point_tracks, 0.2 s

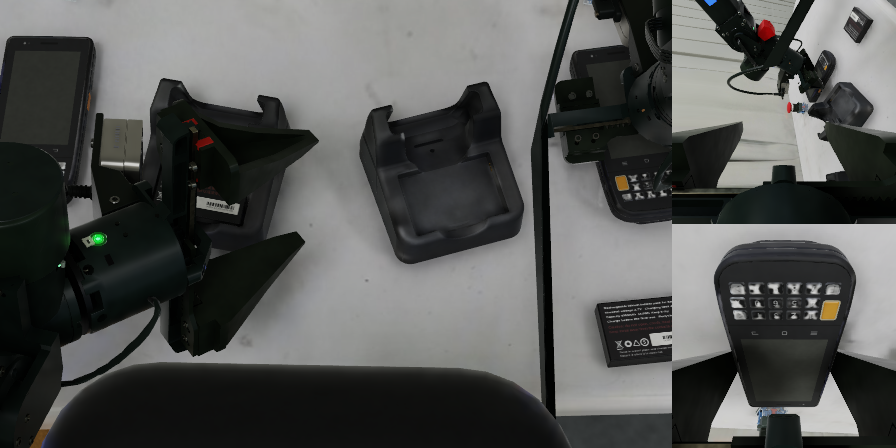R 230 -75 997, -5 8 100, -99 13 -6, 70. L -26 -16 763, 82 -35 46, -11 69 72, 83. Camera 849, 0 -50 -87
0: (682.0, 98.9, 0.878)
1: (690.0, 119.6, 1.000)
2: (576.7, 134.3, 0.995)
10: (109.7, 272.3, 0.708)
11: (285.0, 255.9, 0.800)
12: (299.5, 132.7, 0.726)

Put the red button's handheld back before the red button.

0: (682.6, 99.0, 0.878)
1: (664.8, 123.0, 0.999)
2: (602.1, 131.0, 0.996)
10: (109.6, 272.3, 0.708)
11: (284.9, 256.0, 0.800)
12: (299.5, 132.4, 0.726)
